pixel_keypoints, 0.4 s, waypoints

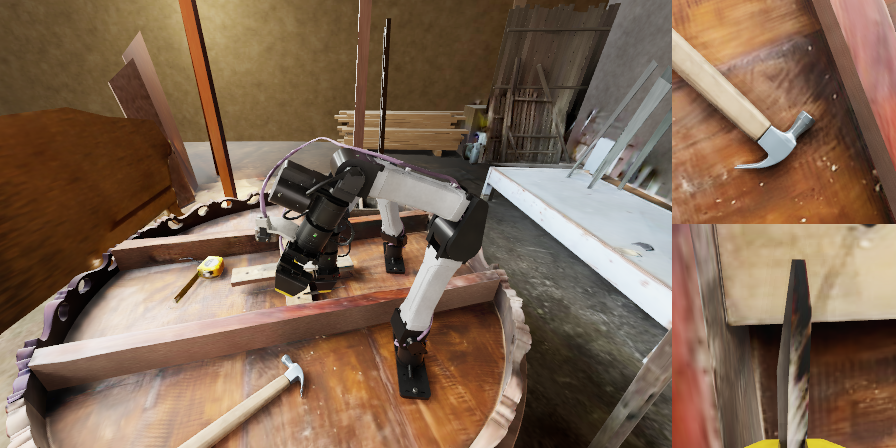R -38 182 814, -12 88 47, -20 -48 85, 7. L -91 97 568, -48 75 45, 9 -47 88, 94. Camera 663, 0 -88 -48

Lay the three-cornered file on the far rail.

R514550452504608455503600447
